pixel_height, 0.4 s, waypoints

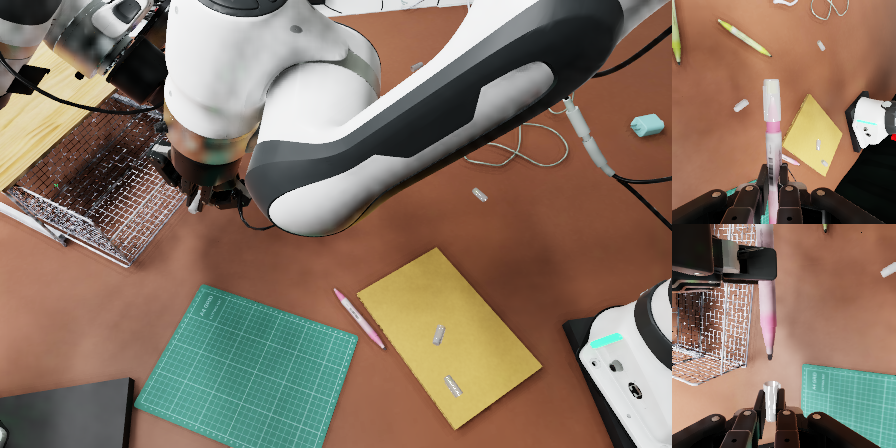R -200 473 336, -38 91 14, 87 41 -28, 13. L -173 469 443, 67 71 -21, 67 -71 -22, 12. Camera 716, -2 85 53, 100 3 0

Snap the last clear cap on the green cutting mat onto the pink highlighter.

R200194249499498500487 L227139247499500500488
